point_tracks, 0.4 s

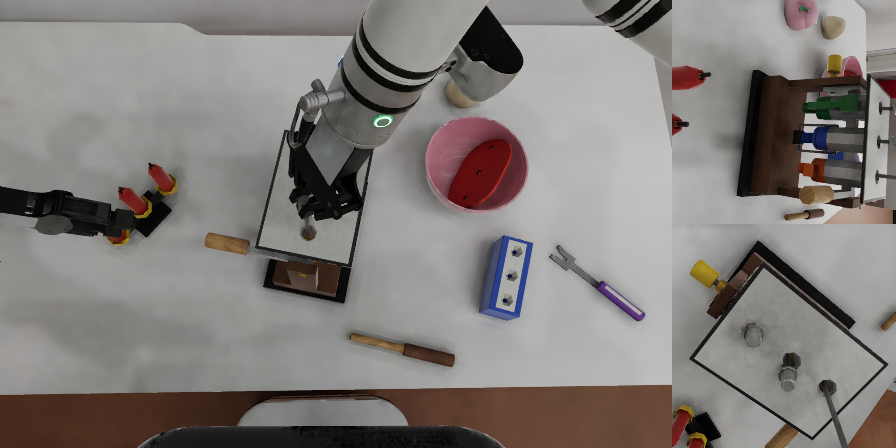R -28 -23 510, -33 42 85, 50 83 -22, 12. L -239 -1 568, 83 17 54, 56 -22 -80, 39. Camera 782, 3 -27 -96
0: (350.5, 128.0, 0.409)
1: (298.5, 186.5, 0.514)
2: (314.8, 213.7, 0.507)
10: (-21.6, 201.4, 0.504)
11: (118.4, 216.8, 0.545)
12: (105.9, 228.7, 0.592)

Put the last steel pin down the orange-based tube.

0: (348.1, 154.6, 0.456)
1: (303.6, 208.1, 0.560)
2: (312.9, 224.0, 0.555)
10: (-21.5, 201.4, 0.504)
11: (118.4, 217.1, 0.545)
12: (106.0, 228.8, 0.591)
